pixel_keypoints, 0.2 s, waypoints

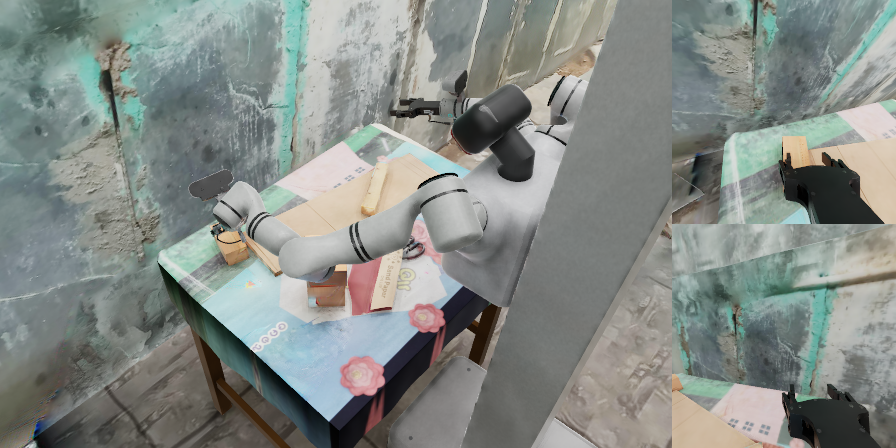R 191 -347 1614, -85 -12 52, 48 -59 65, 64. L -266 6 1368, -21 12 97, 88 -41 24, 63. Camera 1040, 0 -73 -69

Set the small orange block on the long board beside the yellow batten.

L394498498409495499376517498
